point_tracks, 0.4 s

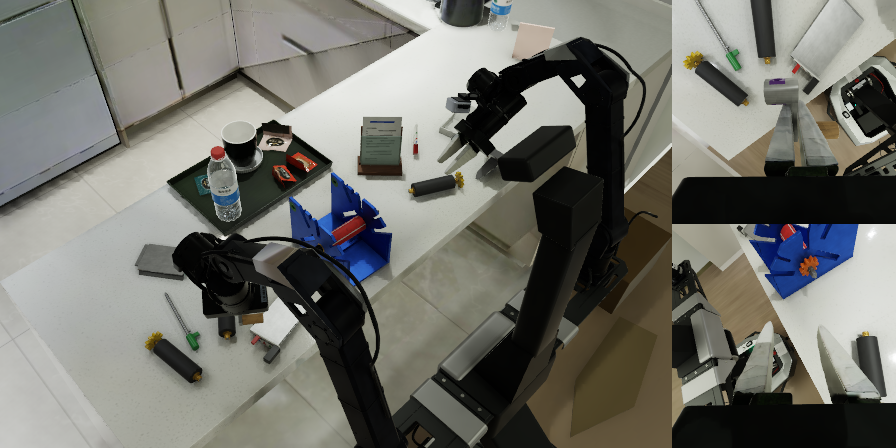R 241 -131 1387, -71 68 15, -27 -47 84, 42. L -174 156 1141, -3 37 93, 99 -11 8, 6. Camera 1148, 0 -66 -75
0: (486.6, 126.0, 1.369)
1: (451.6, 170.1, 1.361)
2: (439.9, 159.2, 1.413)
10: (231.6, 292.2, 1.030)
11: (246.8, 309.4, 1.142)
12: (232.6, 311.2, 1.140)

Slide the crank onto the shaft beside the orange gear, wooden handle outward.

0: (489.7, 122.2, 1.363)
1: (454.1, 166.2, 1.356)
2: (442.7, 155.4, 1.408)
10: (259.1, 283.4, 1.051)
11: (269.4, 294.4, 1.167)
12: (258.6, 296.0, 1.165)
